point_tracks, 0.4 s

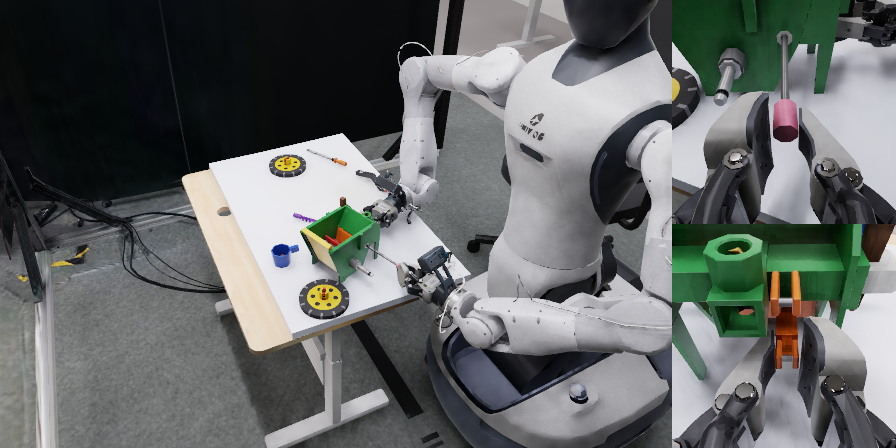R 70 10 1441, -71 48 -51, -70 -45 55, 13. L 162 107 1292, -69 -46 56, 72 -44 53, 15. Camera 971, 0 -78 -63
0: (390.8, 207.1, 1.502)
1: (366.2, 230.5, 1.431)
2: (357.2, 224.9, 1.450)
10: (441.9, 294.2, 1.225)
11: (406.9, 264.6, 1.301)
12: (397.7, 271.4, 1.283)

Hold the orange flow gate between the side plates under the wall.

0: (390.7, 207.1, 1.502)
1: (364.3, 229.3, 1.436)
2: (359.0, 226.0, 1.447)
10: (439.9, 292.8, 1.229)
11: (403.2, 264.8, 1.301)
12: (397.8, 268.8, 1.290)
